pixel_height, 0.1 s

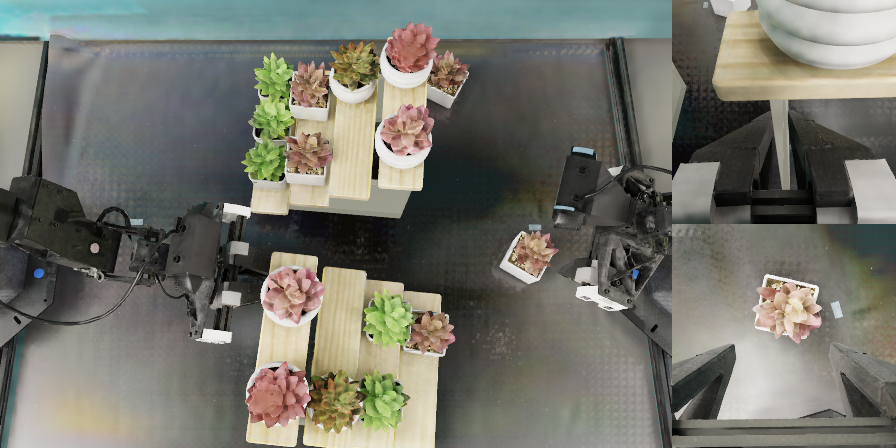R 297 690 185, -29 95 9, 31 1 95, 60. L -42 690 136, 92 39 -9, -10 0 -99, 7. Camera 811, 2 96 29, 100 -2 0

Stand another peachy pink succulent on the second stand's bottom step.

R569247118501500497501 L286285122500500500493
